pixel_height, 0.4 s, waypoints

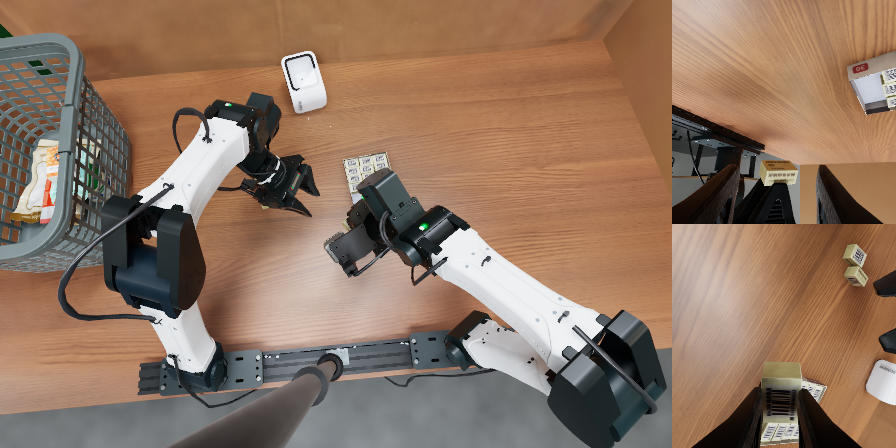R 28 694 235, -42 83 35, -54 -55 64, 19. L -60 686 273, 61 75 -25, 35 3 93, 42. Camera 824, -1 95 32, 100 1 0

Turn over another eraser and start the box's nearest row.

R359202114482524490493 L288197084497474525499
